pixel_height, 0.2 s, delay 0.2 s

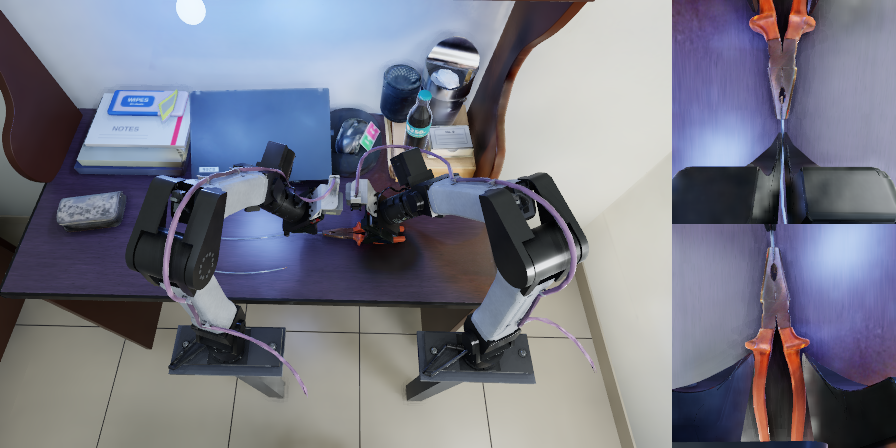R 67 833 427, -73 68 2, 3 0 100, 45. L -51 827 427, 67 74 0, 0 0 -100, 1. Camera 858, 0 88 47, 100 0 0

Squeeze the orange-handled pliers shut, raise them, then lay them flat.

R366231025500499500455 L315230031499500499499
